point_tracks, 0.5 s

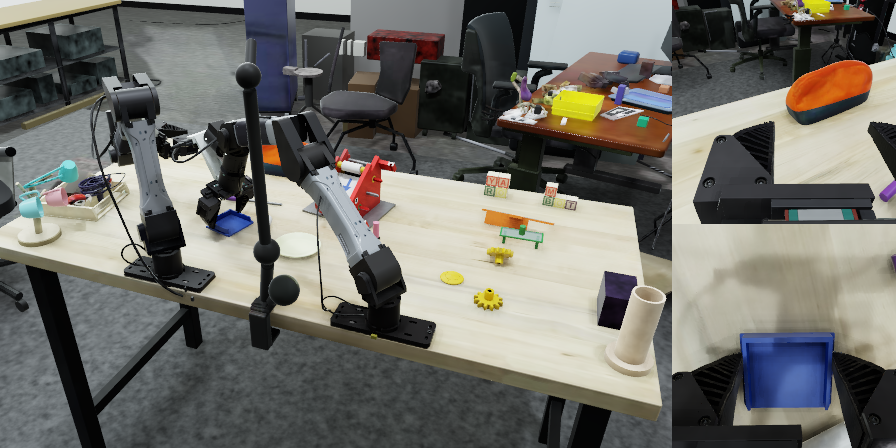R -289 -20 1504, -27 72 64, 59 -40 70, 82. L -396 -245 1605, 73 -28 62, 68 37 -64, 93. Camera 740, 0 -87 -49
0: (231.1, 180.2, 1.428)
1: (208.9, 224.0, 1.468)
2: (237.7, 208.6, 1.540)
10: (150.9, 143.5, 1.531)
11: (202.4, 140.6, 1.570)
12: (181.1, 129.3, 1.641)

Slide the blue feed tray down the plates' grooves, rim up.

0: (230.8, 178.5, 1.426)
1: (214.5, 219.1, 1.481)
2: (231.7, 209.9, 1.524)
10: (150.9, 143.5, 1.531)
11: (202.5, 140.6, 1.569)
12: (181.0, 129.3, 1.641)
